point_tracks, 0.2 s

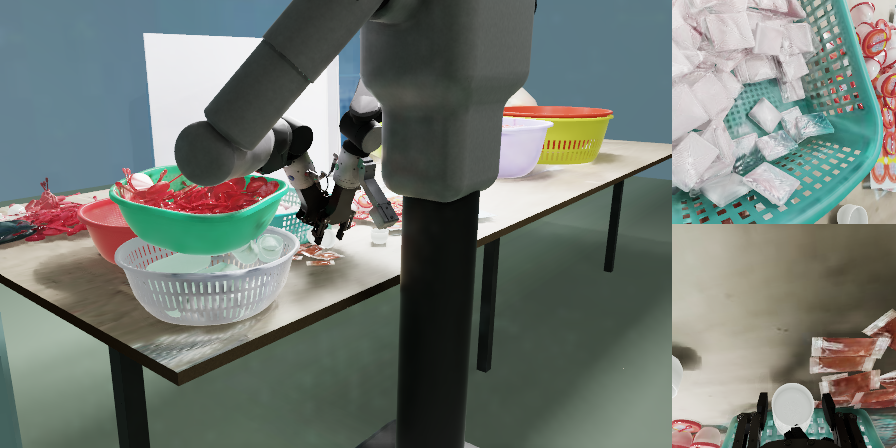R -14 25 1282, -26 79 55, -78 16 -60, 51. L -27 2 1294, 28 67 69, 73 -62 30, 0. Camera 384, 0 -97 -26
0: (344.7, 190.2, 1.216)
1: (342.4, 232.9, 1.304)
2: (316.4, 238.6, 1.261)
10: (306.3, 186.0, 1.211)
11: (326.8, 222.2, 1.297)
12: (320.1, 227.8, 1.291)

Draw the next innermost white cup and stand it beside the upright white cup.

0: (344.8, 191.0, 1.216)
1: (341.9, 233.9, 1.303)
2: (317.9, 239.4, 1.263)
10: (306.5, 186.1, 1.211)
11: (326.9, 222.3, 1.297)
12: (320.2, 227.9, 1.291)
